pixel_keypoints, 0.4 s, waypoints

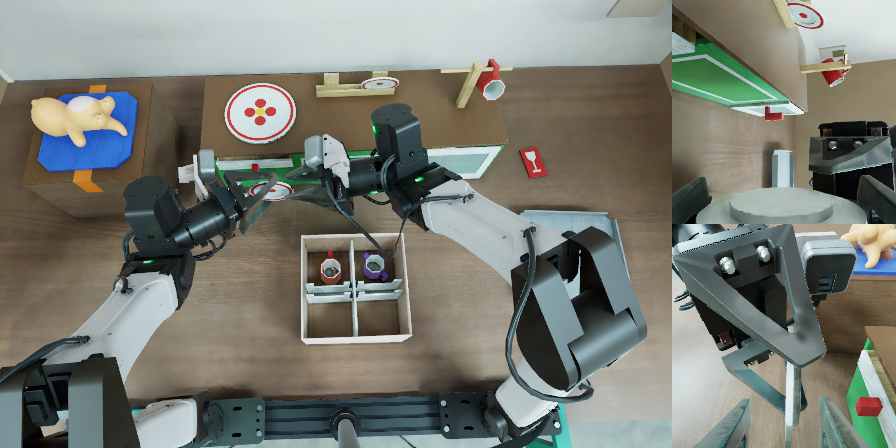R -66 -59 649, -97 12 20, -5 -94 34, 29. L -113 -56 664, 79 -46 41, 27 -34 -90, 71. Camera 791, 0 -35 -94

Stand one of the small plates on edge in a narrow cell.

R521431509449467511450423514 L365500500435432504429464497
